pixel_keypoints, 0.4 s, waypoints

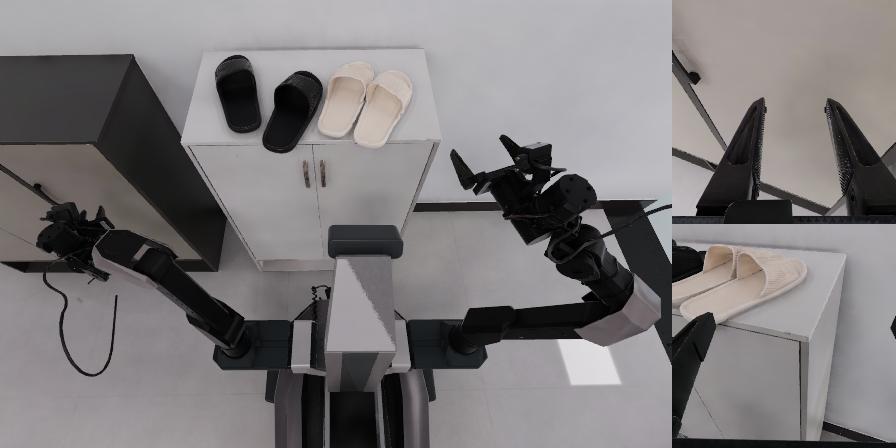R 270 -142 629, -35 -85 40, 93 -29 21, 106. L -662 -33 915, -36 -67 65, 93 -33 17, 37. Camera 1080, 0 -46 -89

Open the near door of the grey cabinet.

R640436480577370487638345477 L200537528220482515202488520
